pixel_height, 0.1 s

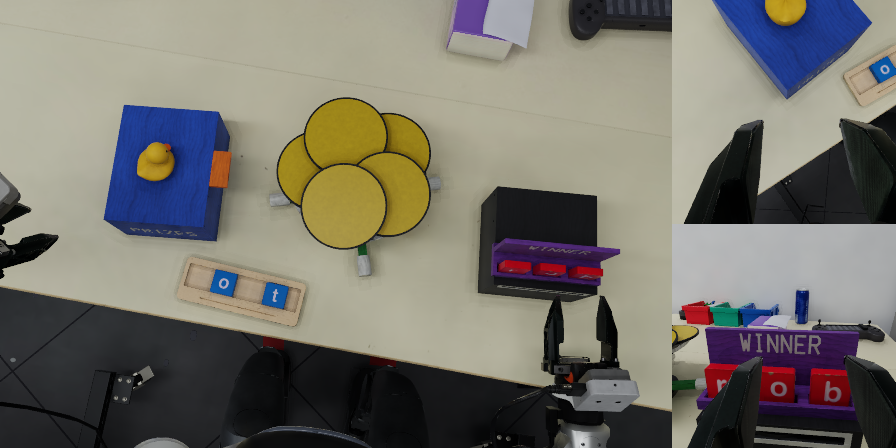R 283 694 72, 2 -16 99, 100 -2 -2, 47. L -331 635 154, 36 84 41, 74 1 -68, 44. Camera 846, 0 97 24, 100 0 0

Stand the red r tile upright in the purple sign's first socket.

R586311148497500499501 L035226211500500500501
